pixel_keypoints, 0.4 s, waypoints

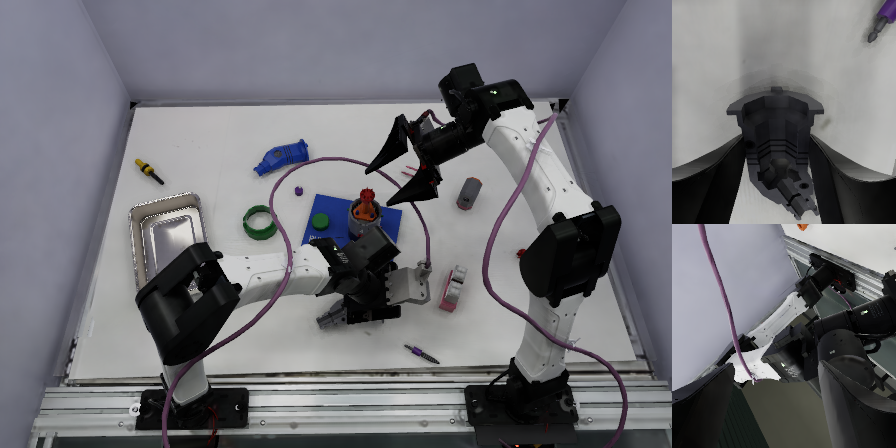R 80 -70 819, -85 38 35, 51 73 45, 70. L 67 164 973, 47 41 78, 1 88 -47, 51. Camera 969, 1 -50 -87

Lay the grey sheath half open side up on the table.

R613392500533405499560470501 L505598508533635517532614497
